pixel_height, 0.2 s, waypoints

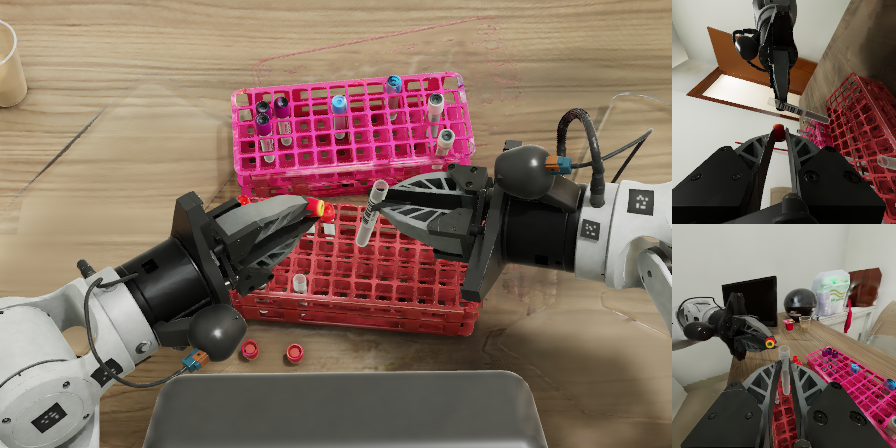R 29 657 353, -92 25 29, 32 12 94, 11. L -31 658 348, 81 7 58, 9 96 -25, 15. Camera 859, -1 89 45, 100 1 0

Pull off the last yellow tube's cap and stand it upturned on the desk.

R377223193500506494489 L306240180528503543485
